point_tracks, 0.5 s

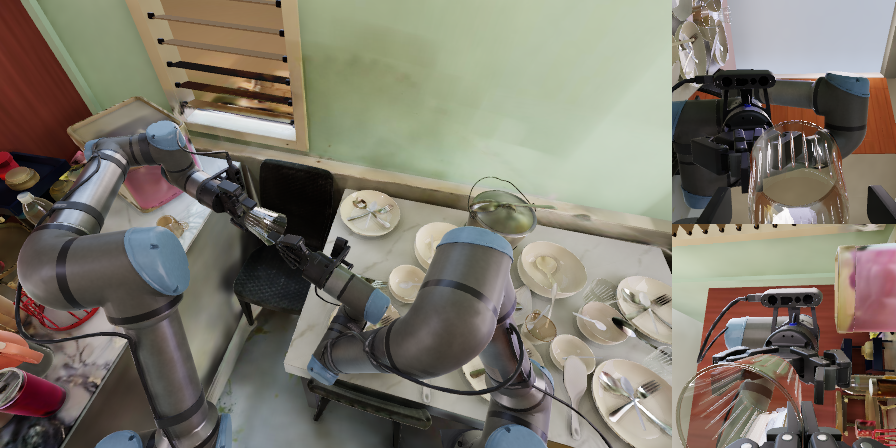R -156 32 819, -82 -54 18, -17 54 82, 4. L -190 -11 806, 84 43 -34, 1 -63 -77, 88. Camera 953, 1 -63 -78
0: (312.3, 264.3, 0.797)
1: (273.4, 234.5, 0.809)
2: (273.2, 239.4, 0.829)
10: (223.0, 199.6, 0.847)
11: (254.4, 204.5, 0.765)
12: (262.0, 232.9, 0.848)

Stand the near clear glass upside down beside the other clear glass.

0: (312.3, 264.2, 0.797)
1: (273.4, 234.8, 0.811)
2: (273.3, 238.9, 0.827)
10: (224.2, 200.3, 0.846)
11: (258.1, 214.3, 0.789)
12: (261.1, 225.8, 0.822)
